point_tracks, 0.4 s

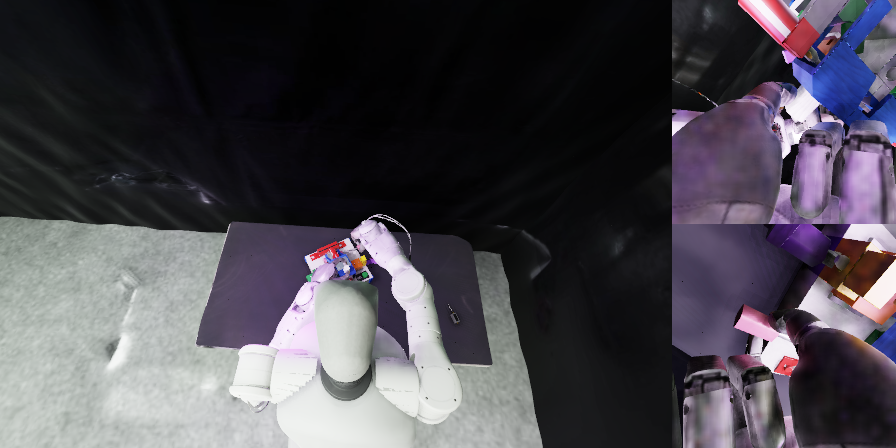R 109 106 1436, 9 65 75, 20 73 -66, 14, tips -36 -84 195, -34 -106 195, -18 -75 99, 1 -78 91, 19 -87 80. L 46 185 1294, 79 0 61, -35 -82 45, 18, tips -41 82 195, -40 109 195, -17 75 101, 3 76 93, 21 82 84. Camera 1324, 2 -53 -85
0: (358.8, 230.4, 1.346)
1: (358.8, 244.3, 1.447)
2: (360.7, 250.1, 1.425)
3: (-0.036, -0.084, 0.195)
4: (-0.034, -0.106, 0.195)
5: (-0.018, -0.075, 0.099)
6: (0.001, -0.078, 0.091)
7: (0.019, -0.087, 0.080)
10: (323.3, 271.5, 1.221)
11: (345.5, 264.7, 1.303)
12: (348.8, 272.8, 1.286)
13: (-0.041, 0.082, 0.195)
14: (-0.040, 0.109, 0.195)
15: (-0.017, 0.075, 0.101)
16: (0.003, 0.076, 0.093)
17: (0.021, 0.082, 0.084)

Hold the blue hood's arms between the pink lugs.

0: (351.6, 233.8, 1.336)
1: (351.5, 248.5, 1.435)
2: (353.2, 253.4, 1.415)
3: (-0.036, -0.084, 0.196)
10: (323.6, 271.1, 1.221)
11: (346.3, 265.3, 1.300)
12: (348.9, 271.8, 1.287)
14: (-0.040, 0.110, 0.196)
